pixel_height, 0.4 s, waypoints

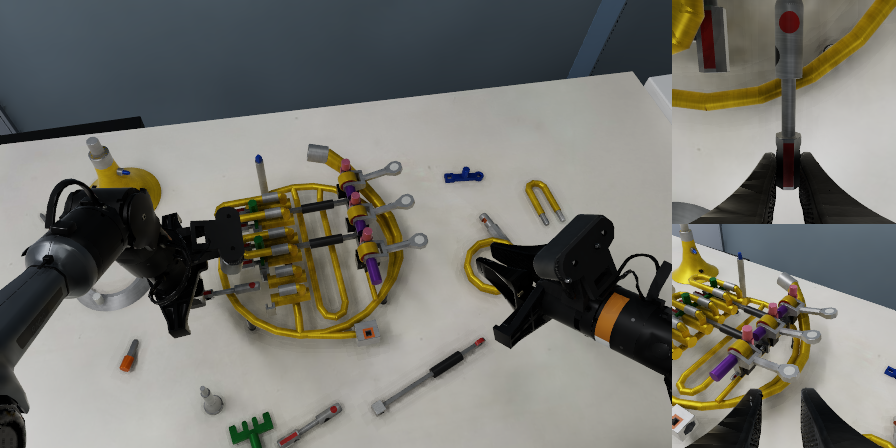R 179 538 307, -61 42 67, 73 -1 68, 21. L -187 665 327, 12 99 3, 21 1 -98, 13. Camera 736, 0 83 55, 100 0 0

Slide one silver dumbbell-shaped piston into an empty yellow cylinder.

R496261198500500500501 L200295072500500500487
